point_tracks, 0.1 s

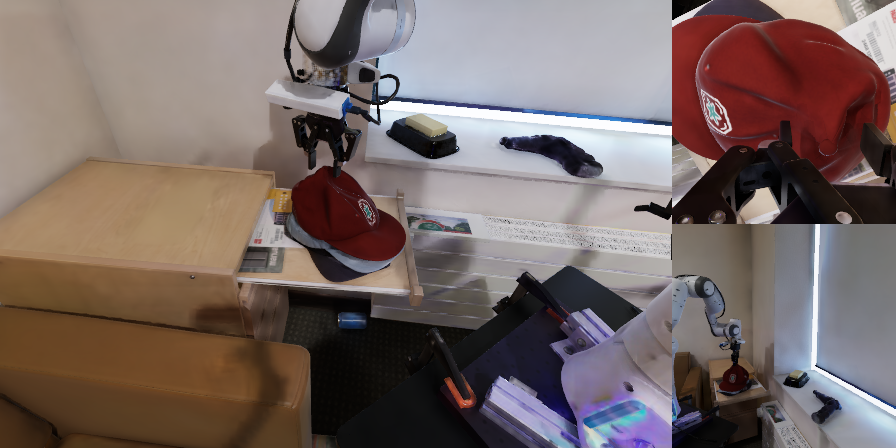R -24 -114 671, -6 79 61, -87 -33 35, 56. Camera 489, 6 -77 -63
0: (326.6, 110.1, 0.598)
1: (340.6, 173.7, 0.658)
2: (308.8, 163.6, 0.684)

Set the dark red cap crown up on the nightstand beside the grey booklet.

0: (325.5, 112.2, 0.605)
1: (339.6, 174.3, 0.667)
2: (308.6, 164.1, 0.694)
